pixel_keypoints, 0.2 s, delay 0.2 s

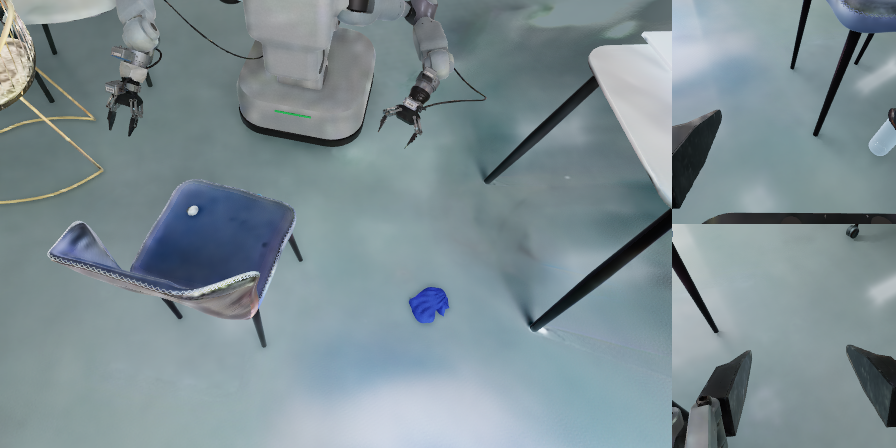R -673 -291 1385, -30 94 17, -94 -32 12, 66. L 180 -273 1454, -53 85 -2, -85 -52 11, 101. Camera 1610, 6 -51 -86

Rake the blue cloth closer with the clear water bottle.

R294304500299368499273354500 L555353501519379485549412496
